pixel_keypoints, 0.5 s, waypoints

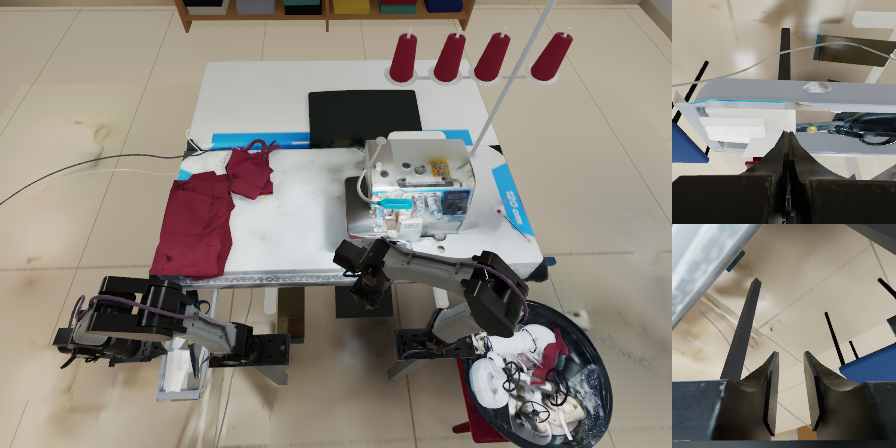R 78 213 937, 6 44 90, 79 53 -31, 24. L -474 348 919, 2 51 86, -6 -86 51, 0. Camera 971, 2 -51 -86

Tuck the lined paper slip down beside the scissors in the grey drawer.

R529598500521607501536623499 L309682521337690519335700519
